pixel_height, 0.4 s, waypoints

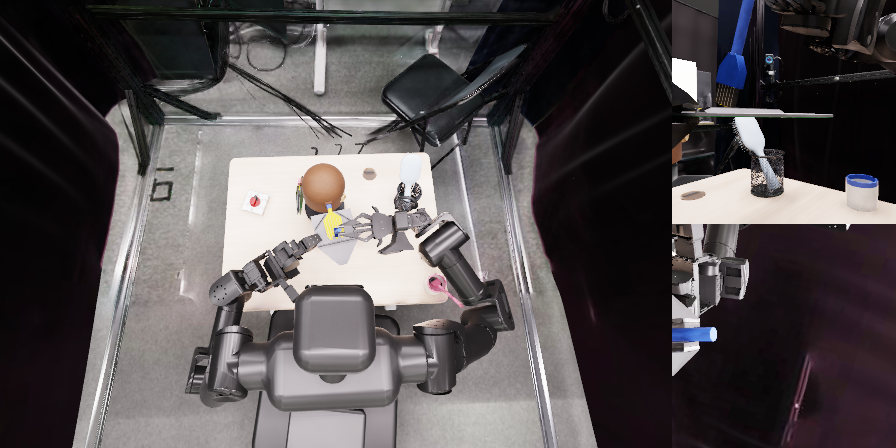R 26 930 312, -99 6 -10, -11 -27 96, 9. L -48 1071 332, 84 0 54, 0 100 1, 2. Camera 1270, 1 94 33, 100 -1 0

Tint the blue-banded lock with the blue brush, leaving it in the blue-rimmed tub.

R344239338500500500491 L317239200500500500498
